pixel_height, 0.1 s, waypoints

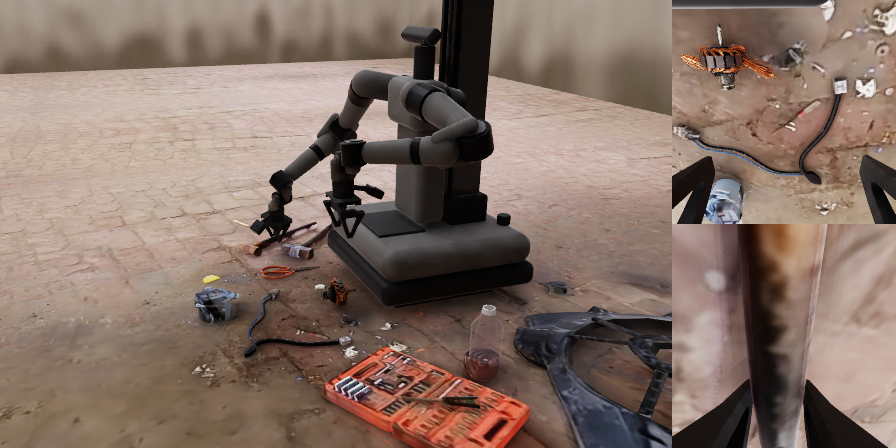R -214 858 2210, -4 96 27, -74 -21 64, 31. L 20 604 1623, 2 100 0, 35 -1 -94, 89. Camera 882, 0 34 94, 100 0 0

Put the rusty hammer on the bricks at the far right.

R277237024501501500469 L344228278500500500499
